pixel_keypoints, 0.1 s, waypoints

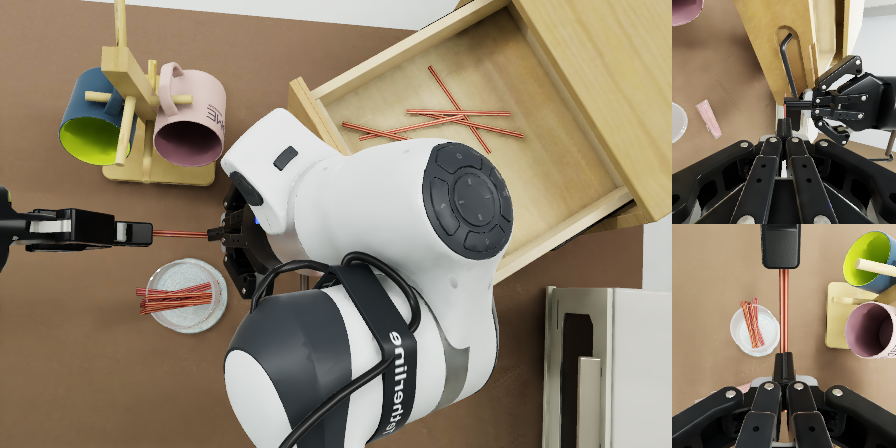R -113 11 674, -57 8 82, -1 -100 10, 3. L -186 10 638, 82 5 57, 57 -8 -82, 3. Camera 1010, 9 -10 -99

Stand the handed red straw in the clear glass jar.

R446502500387530500387503500 L164508498307515503300517497
